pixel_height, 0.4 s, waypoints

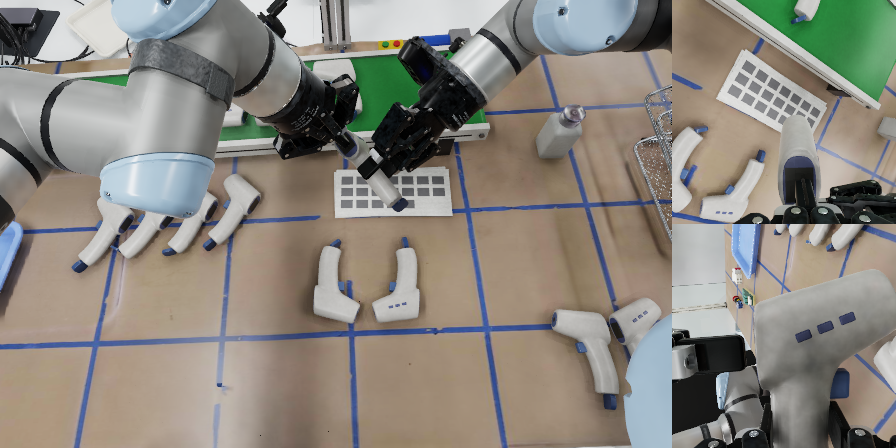R 24 528 308, -72 47 -51, 45 88 17, 40. L -20 490 342, 39 90 20, 77 -44 47, 1. Camera 815, -5 91 40, 100 5 0

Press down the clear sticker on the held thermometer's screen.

R373174286500500500460 L343141316500500500499
